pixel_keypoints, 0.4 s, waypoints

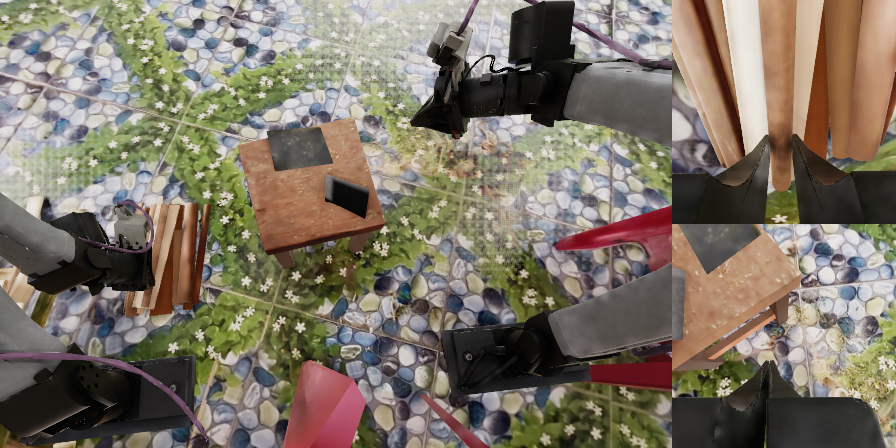R 139 -181 575, -82 -11 56, 35 -87 34, 0. L -430 128 757, -2 8 100, 100 5 2, 16. Camera 832, 4 -31 -95

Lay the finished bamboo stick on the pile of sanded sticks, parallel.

R658328467578341465581327465 L275582496321571498297569496
